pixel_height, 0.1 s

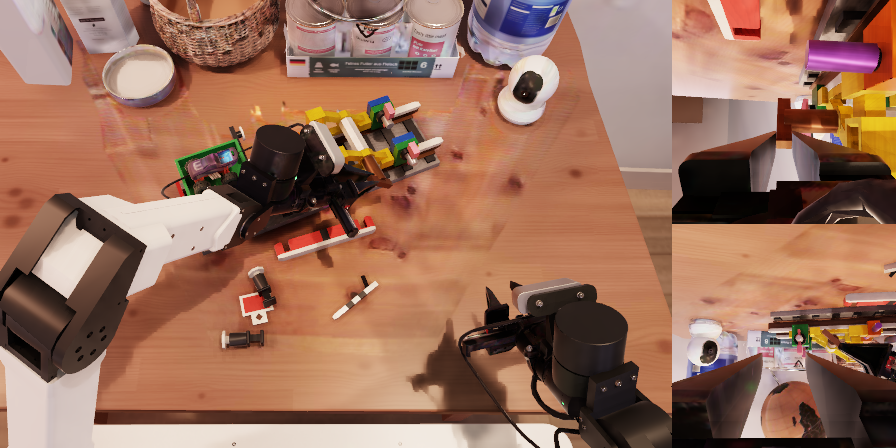R 230 654 230, -19 58 79, -97 0 -23, 32. L 69 695 417, 83 41 38, -43 2 90, 12. Camera 784, 3 90 44, 100 -3 0

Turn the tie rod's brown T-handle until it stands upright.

R502293130500500500499 L370181089493500516488
